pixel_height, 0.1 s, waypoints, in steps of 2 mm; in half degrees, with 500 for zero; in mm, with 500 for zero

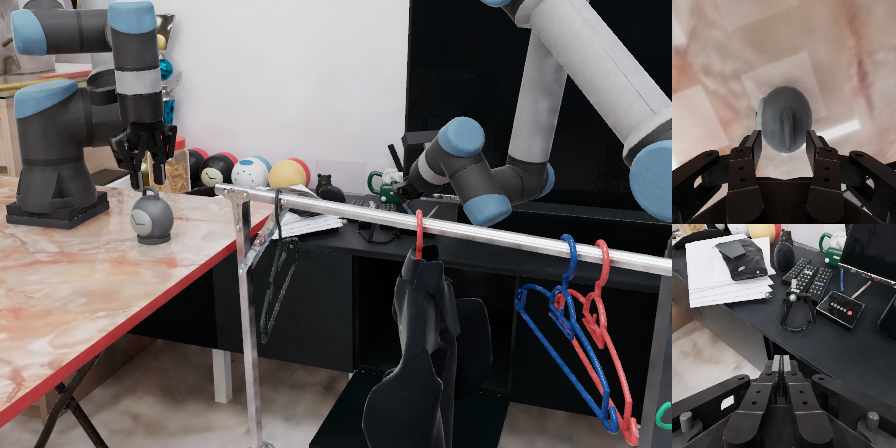R 153 474 1593, -26 62 74, 94 0 33, 1. L -332 366 1351, 1 100 3, 59 -3 81, 40. Camera 1213, 0 32 95, 100 0 0

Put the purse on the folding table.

R409198370500500500499 L148160440500500500501
